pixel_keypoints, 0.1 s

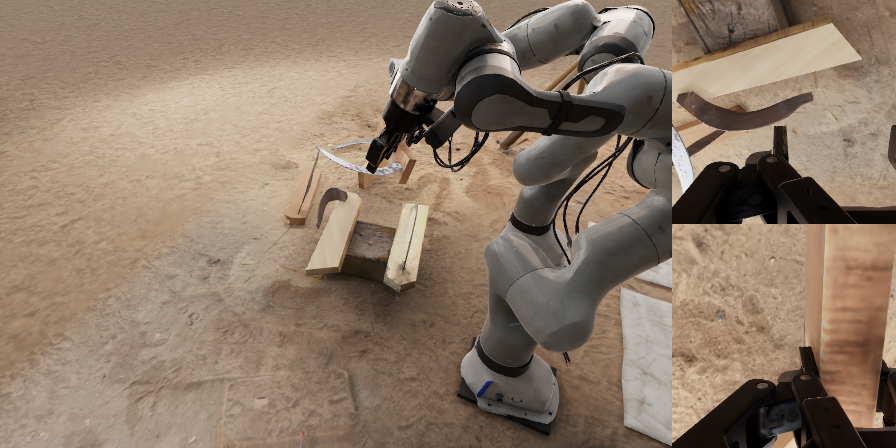R 213 -252 1349, -28 76 59, -94 -10 -33, 29. L 92 -135 865, -27 56 78, -57 56 -60, 59. Camera 943, -1 -75 -66

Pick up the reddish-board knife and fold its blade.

R579338485564389478559386484 L569331499539405507553386493
